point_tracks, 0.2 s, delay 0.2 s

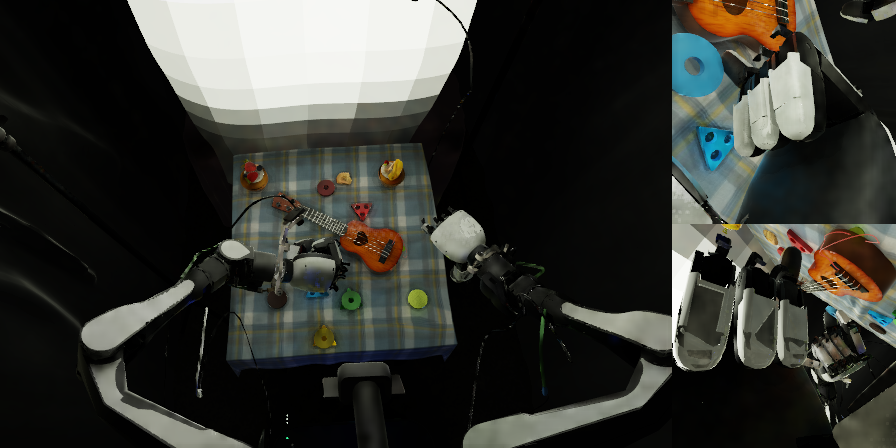R 238 55 1082, -41 34 84, 49 86 -11, 93, tips 37 135 71, 40 13 87, 26 79 3, 39 82 -12, 57 74 -22. L -28 57 1093, 18 -18 97, 94 33 -11, 42, tips 22 -106 82, 23 -41 88, 19 -76 14, 35 -76 4, 52 -75 -7. Camera 1095, -1 -37 -93
0: (478.1, 230.8, 0.980)
1: (429.6, 226.8, 1.088)
2: (455.9, 270.7, 1.075)
3: (0.037, 0.135, 0.071)
4: (0.040, 0.013, 0.087)
5: (0.026, 0.079, 0.003)
6: (0.039, 0.082, -0.012)
7: (0.057, 0.074, -0.022)
10: (311.6, 263.2, 0.977)
11: (336.5, 253.9, 1.090)
12: (310.8, 244.6, 1.096)
13: (0.022, -0.106, 0.082)
14: (0.023, -0.041, 0.088)
15: (0.019, -0.076, 0.014)
16: (0.035, -0.076, 0.004)
17: (0.052, -0.075, -0.007)

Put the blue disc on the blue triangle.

10: (308.7, 280.0, 0.970)
11: (333.4, 269.2, 1.083)
12: (310.2, 260.0, 1.090)
